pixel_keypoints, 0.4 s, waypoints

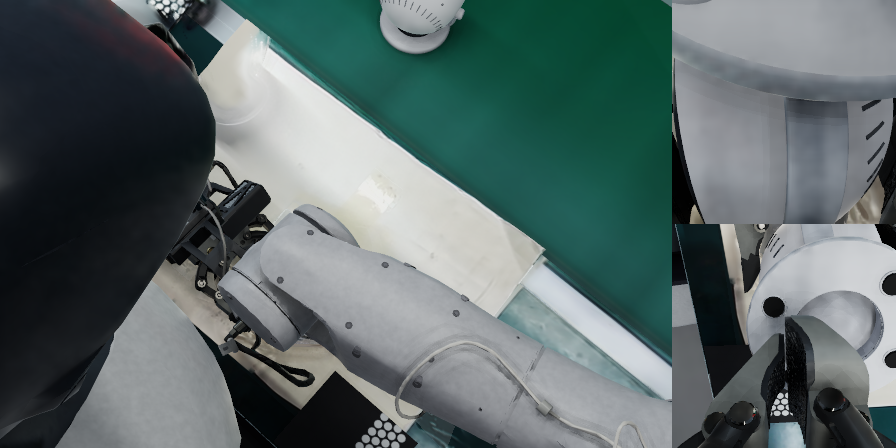R -78 76 955, -19 14 97, 67 -71 24, 0. L -68 84 1053, 74 67 -2, -63 69 -35, 91. Camera 1098, 0 -31 -95

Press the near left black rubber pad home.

R434599502415622502428602502 L366504500413653502469562498
